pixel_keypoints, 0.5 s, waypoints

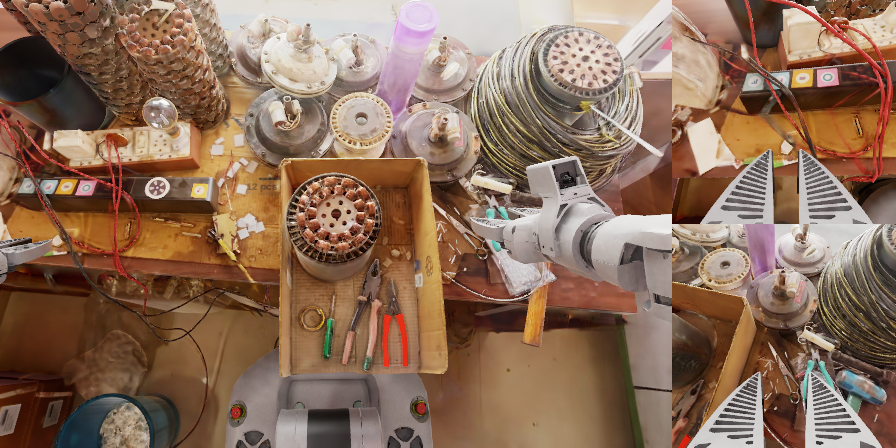R 266 -8 668, -10 -12 99, 97 -24 7, 57. L -563 39 746, 3 -14 99, 99 10 -1, 31. Camera 792, 1 -30 -95

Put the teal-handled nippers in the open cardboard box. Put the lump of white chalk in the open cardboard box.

R712492671652491642691475644 L146553500217533500187529500
